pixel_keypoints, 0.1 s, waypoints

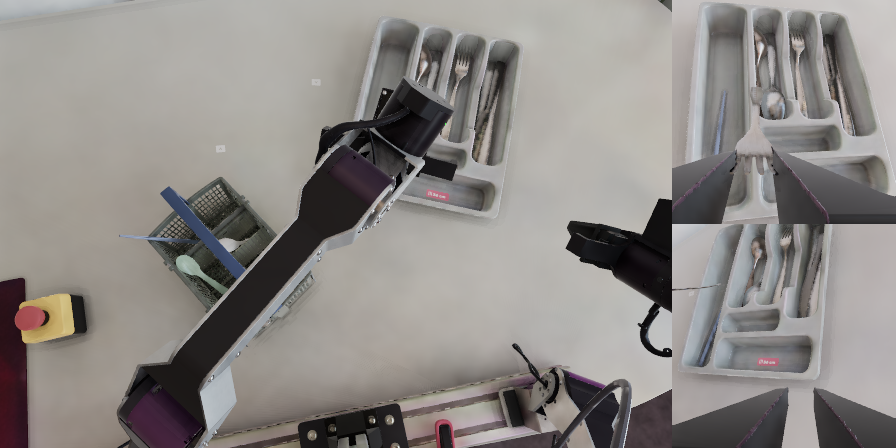R 318 6 563, -23 -39 89, 93 18 32, 15. L 82 -119 593, 23 -39 89, 95 29 -11, 23. Camera 762, 0 -26 -96

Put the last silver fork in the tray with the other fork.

R824573499730503499752510501 L571394554585365545571360541
